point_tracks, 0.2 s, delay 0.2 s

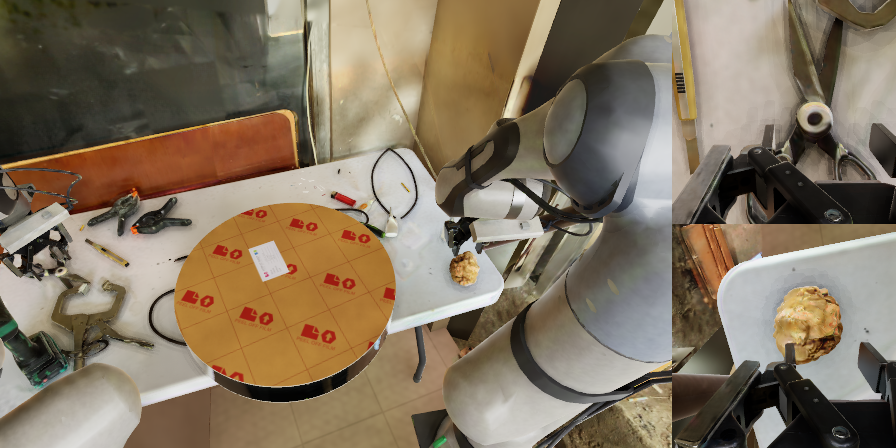R 303 60 994, -2 67 74, -99 9 -11, 53. L -687 107 1047, 12 74 66, -55 61 -58, 74. Camera 865, 0 -68 -73
0: (481.1, 214.3, 0.905)
1: (482.1, 248.5, 0.998)
2: (451.8, 251.6, 0.990)
10: (24.3, 232.0, 0.967)
11: (35.5, 281.0, 1.020)
12: (71.2, 255.3, 1.074)

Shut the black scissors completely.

0: (463.1, 196.8, 0.897)
1: (464.5, 230.1, 0.996)
2: (437.6, 239.5, 0.975)
10: (25.6, 232.7, 0.976)
11: (41.0, 277.8, 1.036)
12: (68.3, 258.0, 1.078)
